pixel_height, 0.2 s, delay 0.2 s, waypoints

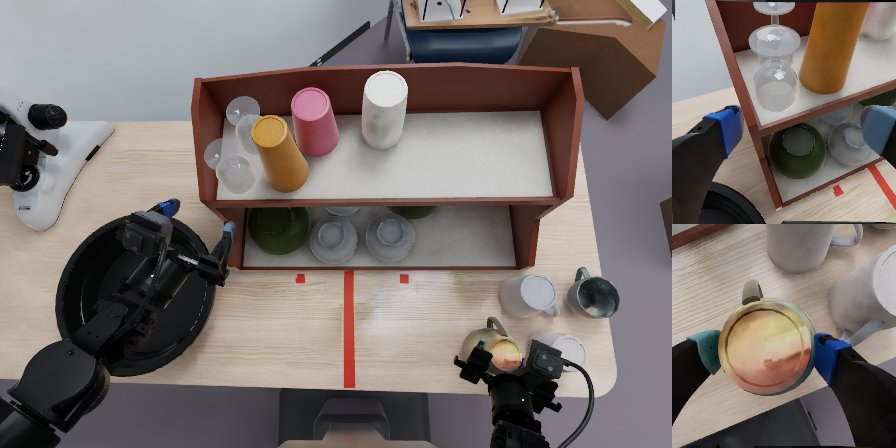R 247 747 -21, 22 83 51, 91 1 -42, 64. L -226 545 177, 33 40 86, 93 0 -36, 81. Camera 850, -5 96 28, 100 6 0

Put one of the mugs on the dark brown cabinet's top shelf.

R503353106502499498459 L202215305499500500501
